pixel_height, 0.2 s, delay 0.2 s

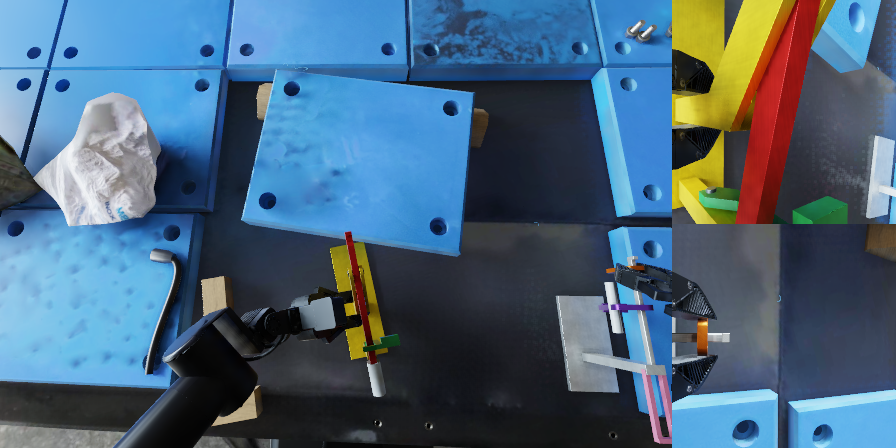R 528 654 68, 1 91 42, 100 0 -2, 32. L 25 750 4, 69 71 13, 19 0 -98, 24. Camera 764, -4 97 24, 100 4 0

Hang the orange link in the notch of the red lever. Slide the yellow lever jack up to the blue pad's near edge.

R637267126500500500468 L356303015500507500476
